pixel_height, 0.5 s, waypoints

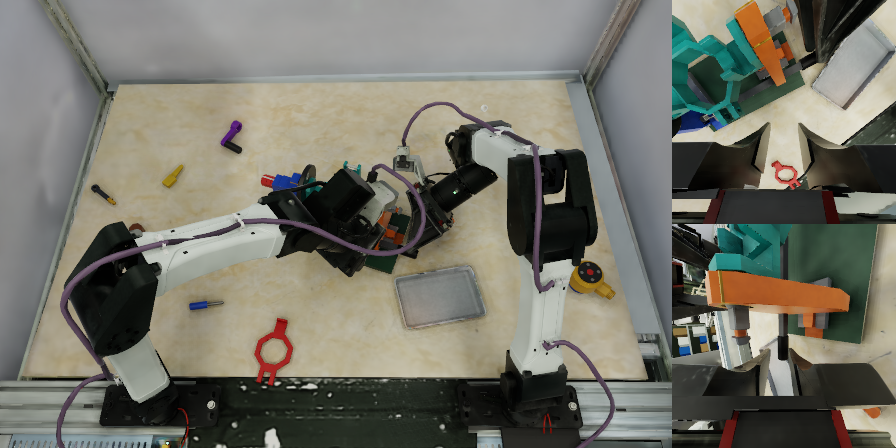R 106 890 453, -78 54 -31, 23 71 66, 29. L -4 855 411, 42 85 32, 68 -6 -73, 43. Camera 953, -3 87 49, 100 4 0

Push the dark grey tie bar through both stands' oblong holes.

R437243061472574492471 L352255097500500500501
